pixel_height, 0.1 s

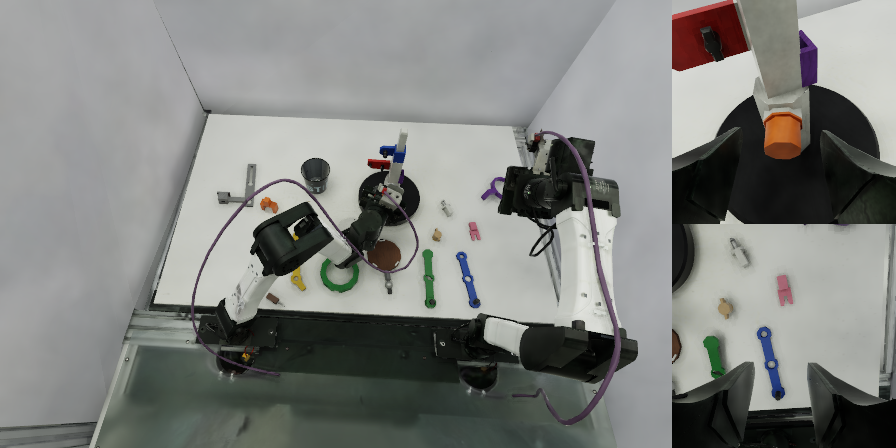R 407 678 403, 8 83 56, 99 -1 -13, 45. L 145 833 542, 41 0 91, 91 12 -41, 64. Camera 930, 0 88 47, 100 0 0

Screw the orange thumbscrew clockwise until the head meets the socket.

R514208252500500500501 L386194097500500500496
